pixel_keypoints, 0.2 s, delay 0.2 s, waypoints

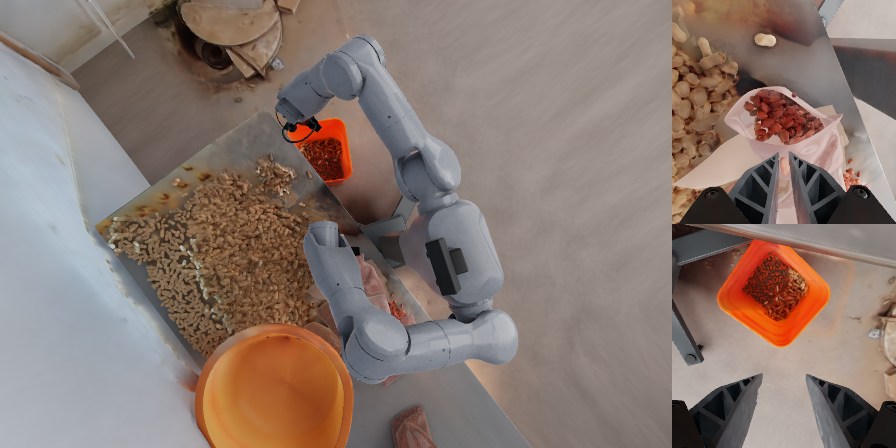R -101 -381 1238, 8 -13 99, -74 -67 -3, 32. L 21 118 1110, 19 27 94, 98 -10 -17, 7. Camera 1255, 0 -4 -100

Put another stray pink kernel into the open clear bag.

R467336500479354500466336500 L489534545503549535498550535
